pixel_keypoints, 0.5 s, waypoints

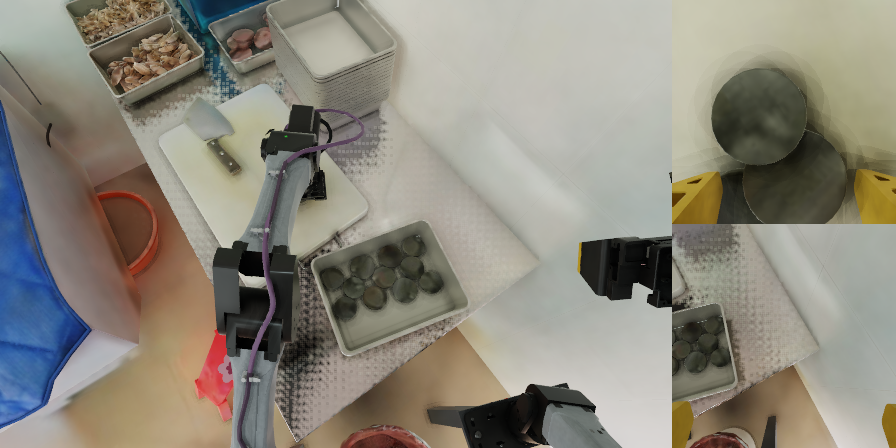R 336 25 424, -1 -25 97, 100 -9 -2, 93. L -86 -68 821, -13 18 98, 99 -5 14, 63. Camera 750, 0 -44 -90

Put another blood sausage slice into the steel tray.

R887601500748540500848527500 L462428502482452502440454502
